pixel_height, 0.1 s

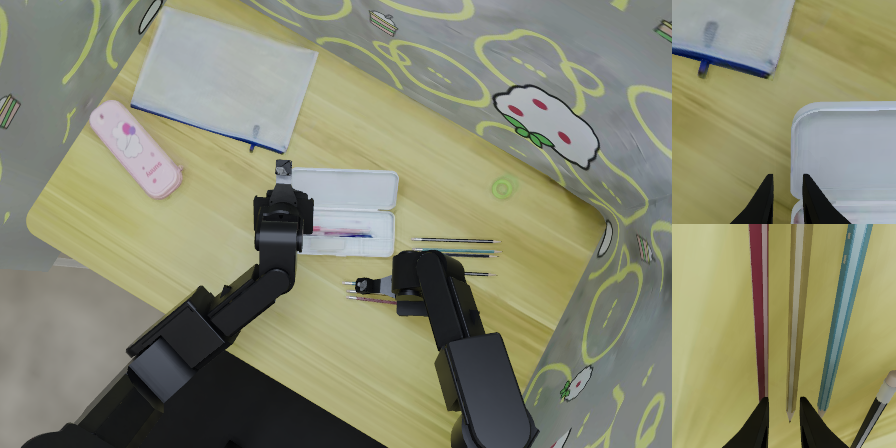R 160 1257 -11, 23 95 -22, 6 21 98, 18. L -88 1210 176, 1 84 55, 100 1 -4, 16. Camera 1278, 0 99 10, 100 0 0

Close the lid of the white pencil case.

R422297021500500500499 L288193075502500499501
